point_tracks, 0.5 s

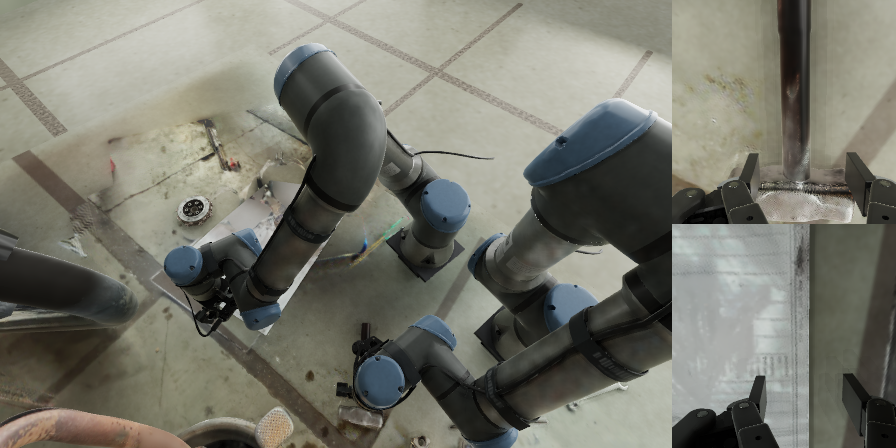R -314 238 930, 0 51 86, -50 74 -44, 54. L 71 410 779, 0 52 86, 100 8 -5, 60. Camera 941, 0 -52 -86
0: (212.1, 293.3, 0.827)
1: (234.2, 296.3, 0.946)
2: (217.5, 318.5, 0.913)
10: (370.0, 391.3, 0.677)
11: (382.5, 396.9, 0.777)
12: (349.1, 393.4, 0.782)

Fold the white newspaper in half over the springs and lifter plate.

0: (212.7, 293.4, 0.831)
1: (231.8, 300.2, 0.945)
2: (221.0, 314.6, 0.923)
10: (369.9, 391.3, 0.677)
11: (382.6, 396.8, 0.778)
12: (349.0, 393.4, 0.782)
